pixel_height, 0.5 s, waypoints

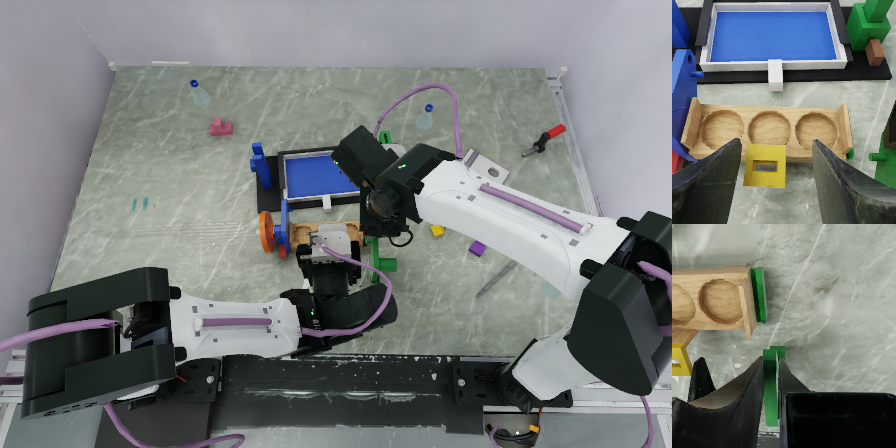R 73 628 255, -3 95 31, 100 3 -1, 10. L -11 640 238, -5 24 97, 100 -5 6, 52. Camera 720, 0 92 39, 100 0 0

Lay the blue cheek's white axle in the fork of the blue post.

R376230093500500500490 L327246061496502505499
